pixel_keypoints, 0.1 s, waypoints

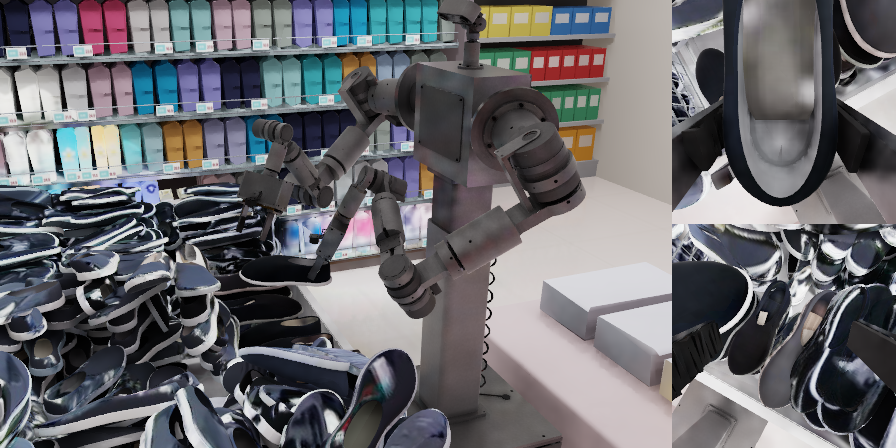R -241 23 1956, -31 95 -3, -75 -22 62, 91. L -58 123 1848, -45 81 37, 15 -34 93, 56. Camera 1068, 0 -94 -34

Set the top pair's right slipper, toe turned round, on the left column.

R430452500431518502405506496 L495515498477564490474572510
